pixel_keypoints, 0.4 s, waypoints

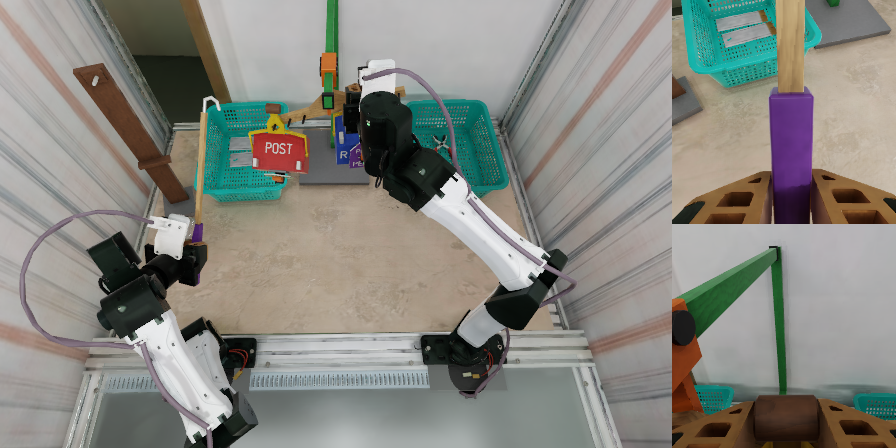R 56 -250 679, -8 -83 55, 100 -7 4, 28. L -290 46 761, 21 -39 90, 97 22 -13, 16. Camera 950, -1 -49 -87

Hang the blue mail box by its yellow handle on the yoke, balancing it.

R537378520520316526538314523 L324577500366535501356531499
